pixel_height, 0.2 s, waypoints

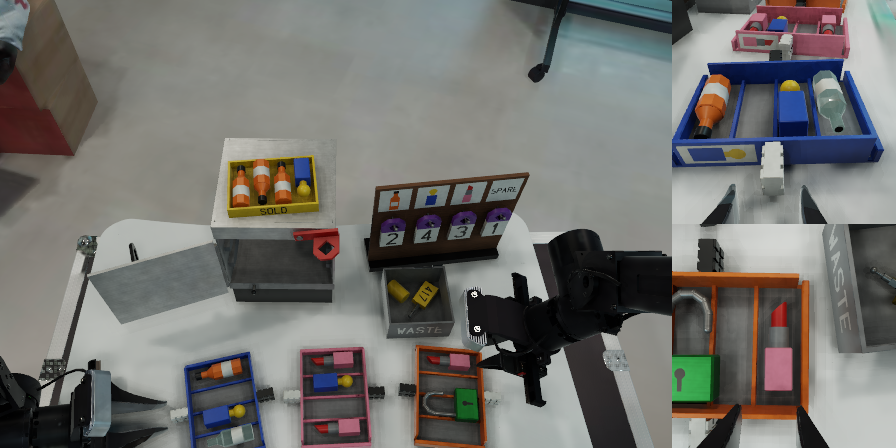R 210 721 293, -49 87 4, 8 0 100, 27. L -231 757 217, 92 31 22, 23 0 -97, 30. Camera 780, 1 82 58, 100 -1 0

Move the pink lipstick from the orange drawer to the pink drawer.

R473353042502501500499 L156417023500500500501
